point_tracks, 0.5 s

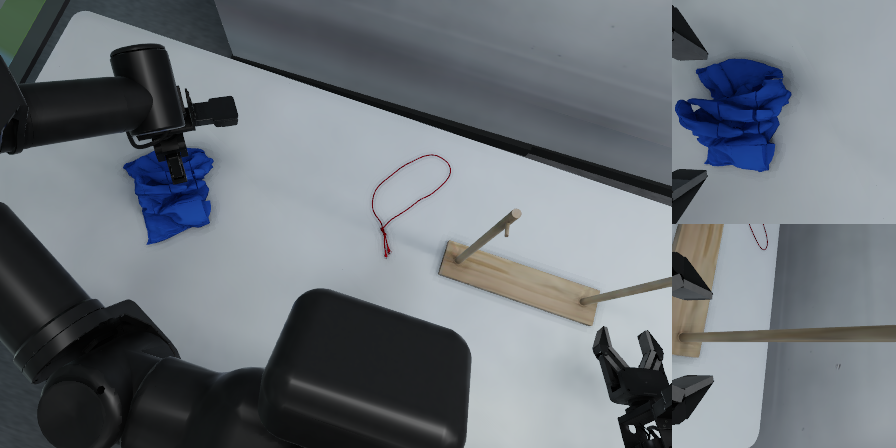R 525 201 942, 7 -81 58, 99 10 2, 70. L -320 -130 1023, -17 29 94, 30 92 -24, 95. Camera 1122, 0 -24 -97
0: (641.0, 400.3, 0.872)
1: (598.8, 331.7, 0.941)
2: (647.3, 336.5, 0.943)
10: (166.0, 130.7, 0.910)
11: (181.3, 185.0, 1.009)
12: (168.4, 133.3, 1.036)

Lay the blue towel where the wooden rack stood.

0: (641.0, 400.2, 0.872)
1: (598.8, 331.7, 0.941)
2: (647.3, 336.5, 0.943)
10: (163.9, 125.1, 0.892)
11: (180.1, 180.7, 0.992)
12: (166.8, 127.8, 1.018)
